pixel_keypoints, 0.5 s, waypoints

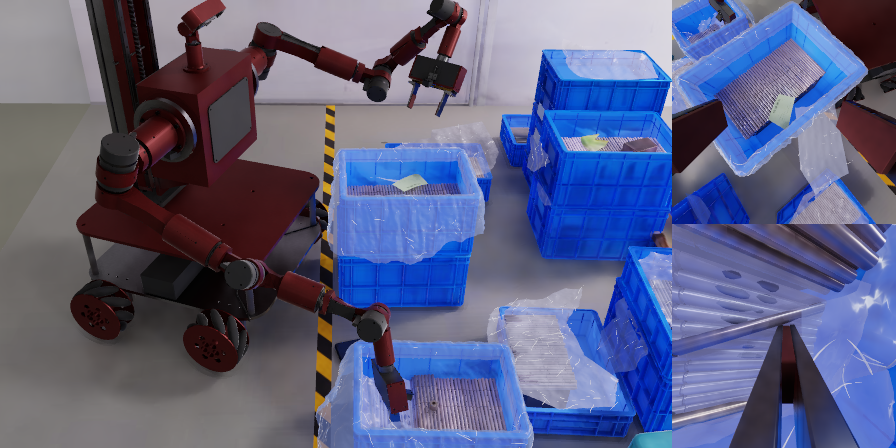R 146 490 1691, 16 96 22, 18 19 -96, 0. L 269 -353 2097, -34 93 10, -78 -34 52, 92. Camera 1463, 0 -83 -56

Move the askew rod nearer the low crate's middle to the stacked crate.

R555721495563783500562794491 L602272499572321499604335499
